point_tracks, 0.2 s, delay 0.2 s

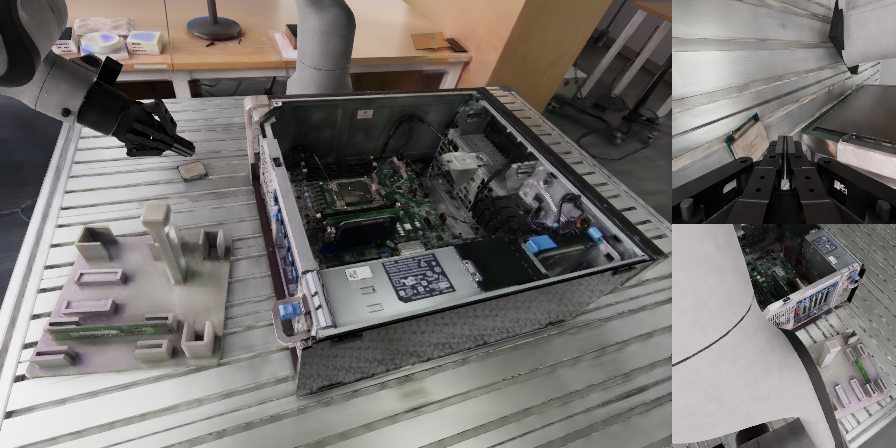R -280 -141 636, 72 34 60, 67 -57 -48, 1. Camera 466, 12 -66 -74
0: (110.3, 112.5, 0.563)
1: (180.6, 151.2, 0.641)
2: (186.0, 143.3, 0.630)

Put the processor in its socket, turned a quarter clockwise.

0: (111.0, 114.4, 0.548)
1: (173.5, 162.8, 0.643)
2: (192.0, 134.3, 0.628)
